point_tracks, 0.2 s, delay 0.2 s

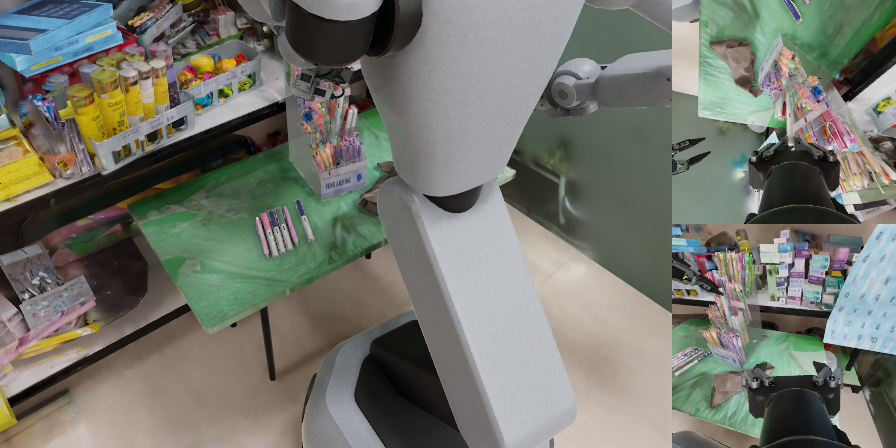R 295 -273 1374, -60 -1 80, 68 -54 50, 90. L 14 -315 1316, 22 3 98, -91 -36 22, 12. Camera 968, 0 -72 -70
0: (503.9, 99.5, 1.278)
1: (447.9, 118.3, 1.346)
2: (474.4, 97.8, 1.401)
10: (329.9, 68.9, 1.199)
11: (335.8, 82.1, 1.320)
12: (348.6, 86.4, 1.313)

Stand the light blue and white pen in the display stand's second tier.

10: (331.8, 84.5, 1.224)
11: (339.4, 96.7, 1.343)
12: (347.3, 99.5, 1.339)
